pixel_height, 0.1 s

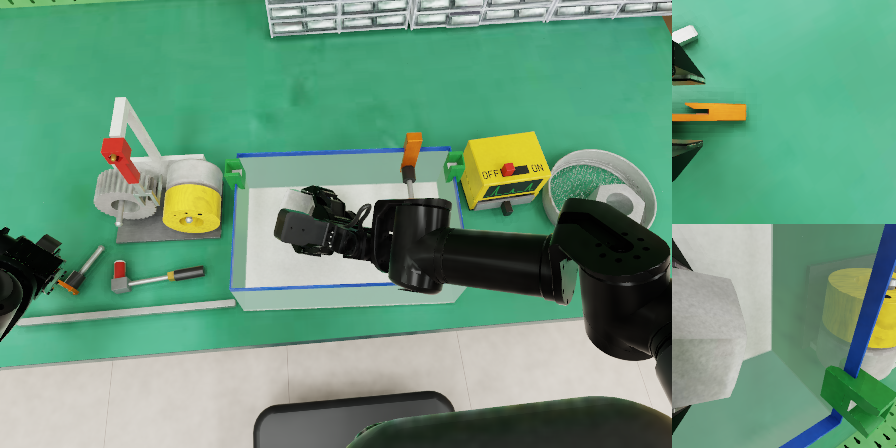R -67 821 395, -57 62 54, 26 -49 83, 86. L -519 794 274, -45 86 23, 46 0 89, 43. Camera 862, 0 91 42, 100 0 0

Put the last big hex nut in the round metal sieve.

R300207066501500501459 L036272068500500500501
